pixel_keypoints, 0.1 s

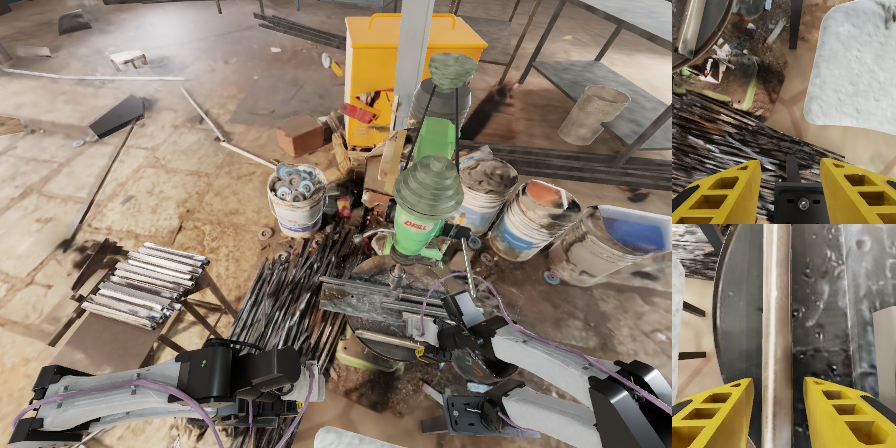R 233 336 768, -51 46 73, 19 -76 62, 34. L -80 357 593, 48 54 69, 2 78 -62, 39. Camera 870, 1 -62 -78

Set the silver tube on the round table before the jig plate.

R619671497584700493584665501 L426736500462775496464722503
